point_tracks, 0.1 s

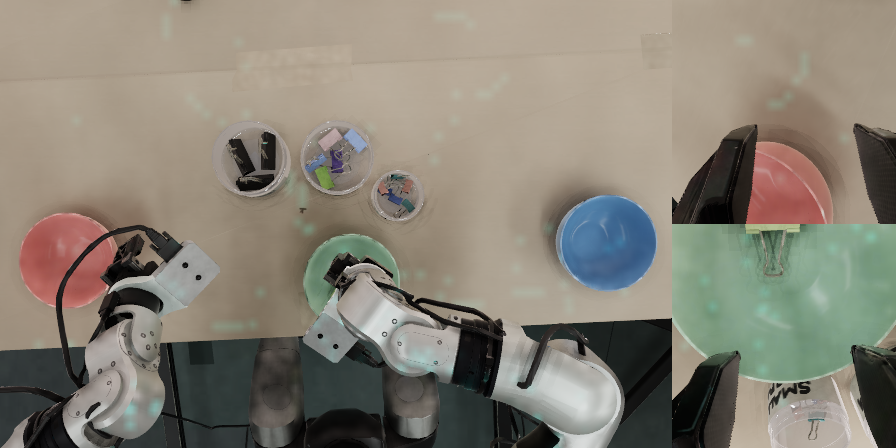R 33 64 630, 1 -7 100, -80 -60 -3, 49. L -227 36 613, -15 -48 86, 50 71 49, 44. Camera 722, -1 2 -100
0: (366.5, 294.2, 0.510)
1: (383.6, 290.7, 0.631)
2: (339.8, 258.3, 0.629)
10: (131.9, 315.7, 0.510)
11: (168.8, 270.4, 0.629)
12: (133.1, 234.8, 0.597)

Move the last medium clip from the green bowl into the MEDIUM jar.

0: (354.5, 310.6, 0.519)
1: (374.2, 308.1, 0.639)
2: (328.8, 278.1, 0.639)
10: (132.0, 315.8, 0.510)
11: (169.1, 270.7, 0.629)
12: (133.0, 234.6, 0.597)
